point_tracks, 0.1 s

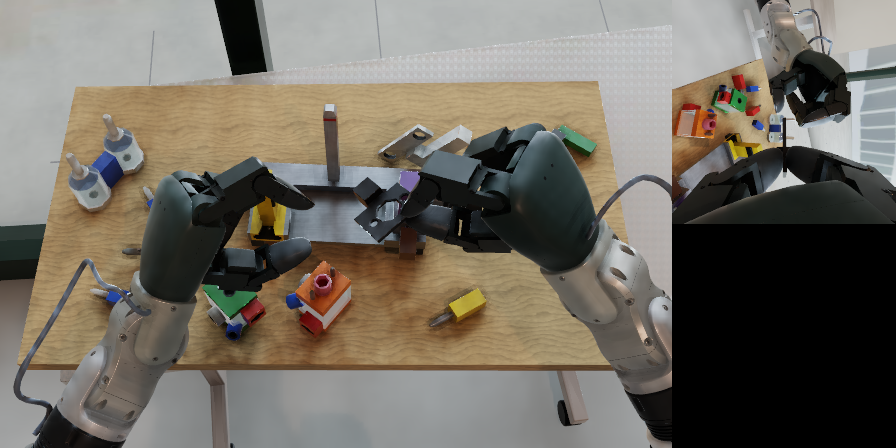R 55 -10 552, -89 11 44, -41 -60 -68, 1, tips -23 75 119, -21 83 117, -53 37 50. L -26 1 575, 98 -3 20, 8 -83 -55, 32, tips 19 61 119, 21 99 117, 49 35 46. Camera 803, -3 -46 -89
0: (579.5, 188.2, 0.499)
1: (415.8, 218.6, 0.560)
2: (405.7, 200.8, 0.545)
3: (-0.023, 0.075, 0.119)
4: (-0.021, 0.083, 0.117)
5: (-0.053, 0.037, 0.050)
10: (140.7, 230.6, 0.551)
11: (304.5, 196.1, 0.561)
12: (300.4, 252.3, 0.589)
13: (0.019, 0.061, 0.119)
14: (0.021, 0.099, 0.117)
15: (0.049, 0.035, 0.046)

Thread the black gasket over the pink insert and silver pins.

0: (558.1, 133.5, 0.499)
1: (406.6, 209.8, 0.553)
2: (393.1, 192.0, 0.542)
4: (-0.021, 0.084, 0.117)
10: (140.6, 180.1, 0.553)
11: (307.7, 172.4, 0.569)
12: (291.0, 243.8, 0.588)
